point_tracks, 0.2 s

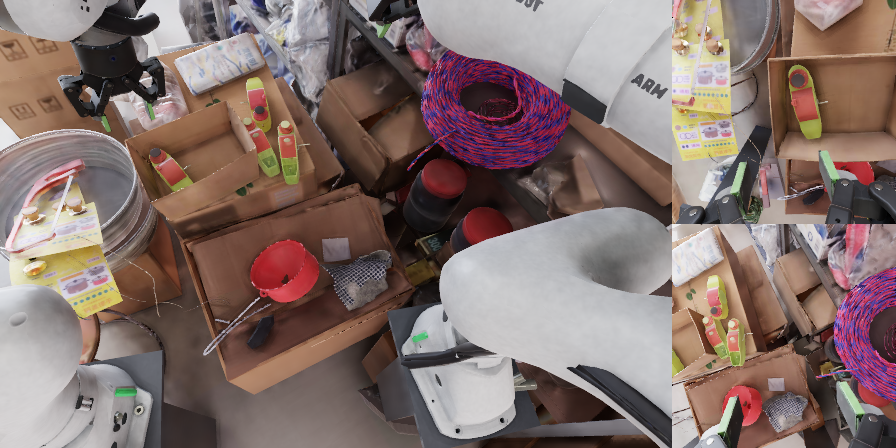R 102 -264 527, -19 3 98, 97 -13 19, 88. L -350 -177 655, -20 50 84, 81 -40 44, 66. Camera 718, 9 -49 -87
0: (453.8, -30.3, 0.409)
1: (373.1, 30.7, 0.516)
2: (447.3, 28.0, 0.537)
10: (108.0, 58.0, 0.554)
11: (154.4, 112.2, 0.674)
12: (101.2, 126.7, 0.636)

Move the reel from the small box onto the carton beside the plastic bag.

10: (144.4, 70.0, 0.617)
11: (178.3, 122.8, 0.731)
12: (136.3, 135.9, 0.692)
